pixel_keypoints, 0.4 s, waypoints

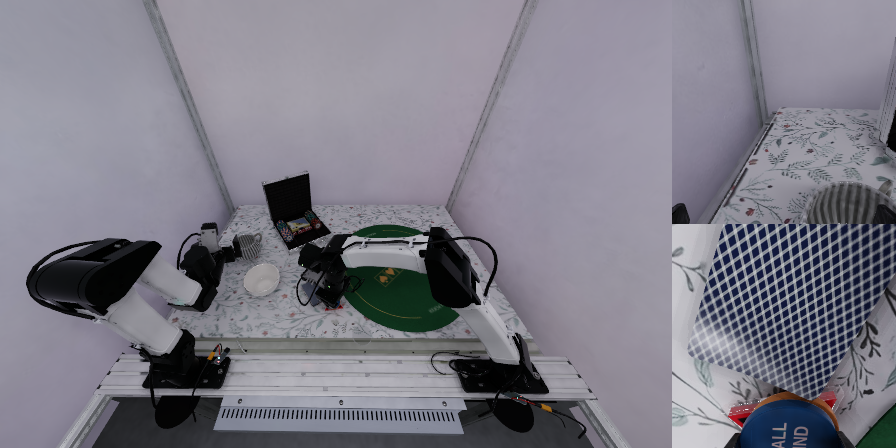R -11 247 674, -5 74 67, 52 -56 65, 47. L -406 54 738, -23 -60 77, 97 -8 22, 95. Camera 651, -1 -77 -64

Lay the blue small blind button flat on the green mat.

R501570474494613482504593472 L379560500
